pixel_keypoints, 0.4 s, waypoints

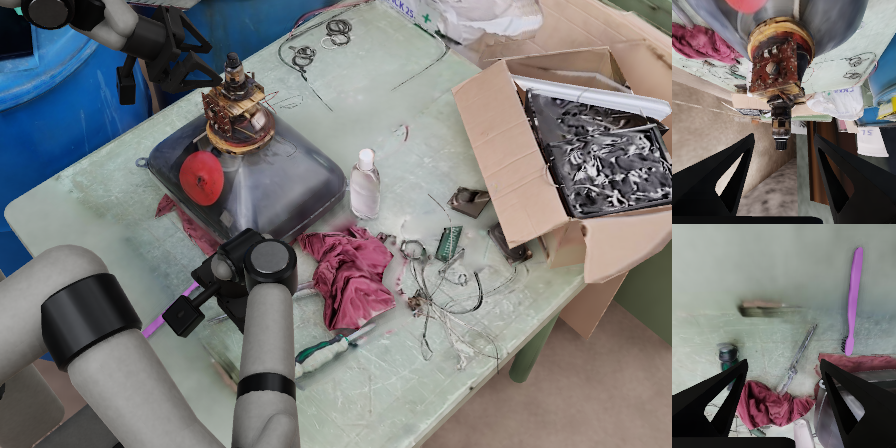R -144 131 1134, -5 58 81, -66 -63 41, 89. L -188 -238 1131, 73 19 66, -30 -78 55, 71. Camera 1086, 0 -58 -82

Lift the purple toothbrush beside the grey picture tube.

R324535551359632548318567547 L301219500368230501380293499
